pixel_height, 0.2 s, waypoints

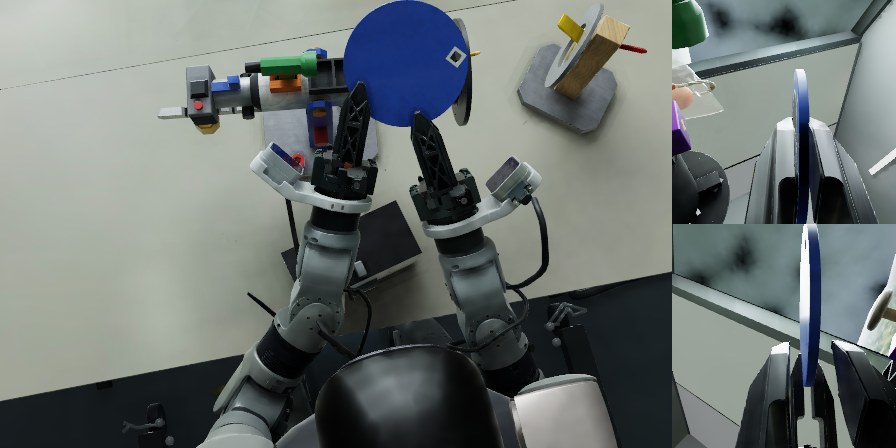R 79 677 240, -34 -45 83, 0 88 48, 22. L 19 666 264, 18 -47 86, 0 -88 -48, 5. Camera 933, 0 98 20, 100 0 0

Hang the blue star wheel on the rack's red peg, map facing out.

R419116256500501500501 L356092267500500500495
